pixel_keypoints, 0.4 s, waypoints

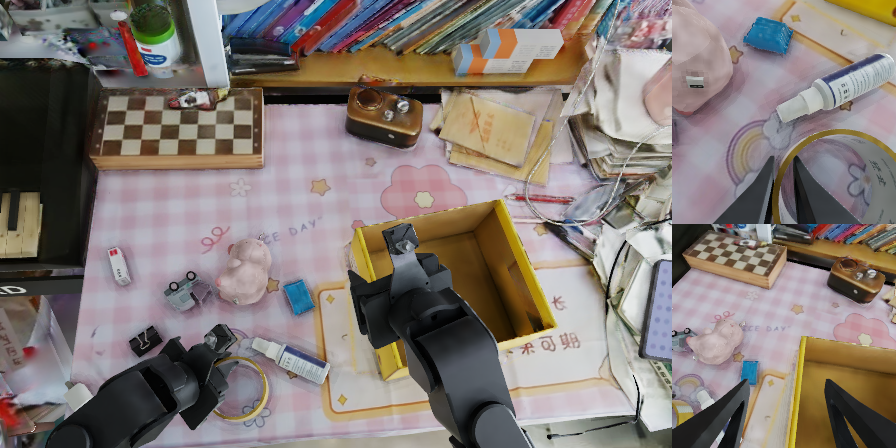R 49 56 612, -36 -40 84, 91 -34 23, 59. L -153 195 709, 44 -6 90, 66 70 -28, 14. Camera 772, 8 -42 -90

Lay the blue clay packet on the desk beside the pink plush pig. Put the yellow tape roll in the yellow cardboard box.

R590652500513585501566552499 L328753501395715503387698498
